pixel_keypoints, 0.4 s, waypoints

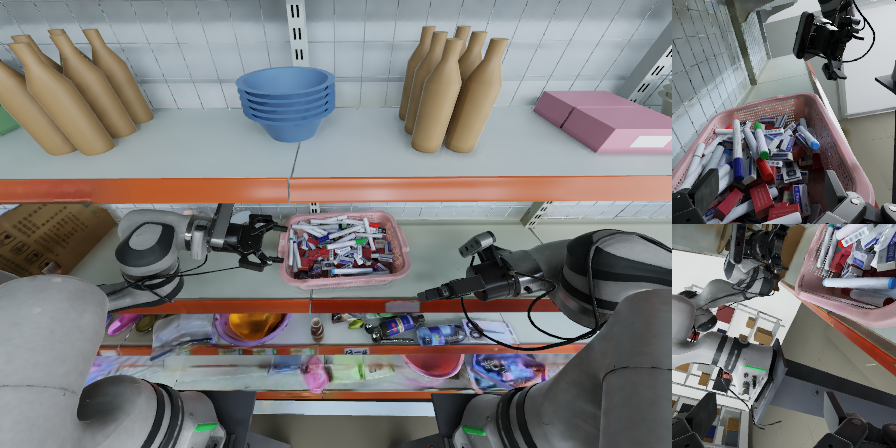R 183 158 513, -96 27 7, 16 34 93, 89. L -131 55 631, 96 15 25, 1 85 -53, 89. Camera 622, -1 -70 -71

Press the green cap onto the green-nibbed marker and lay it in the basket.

R640589500589607493581611505 L402522493448560496453504497
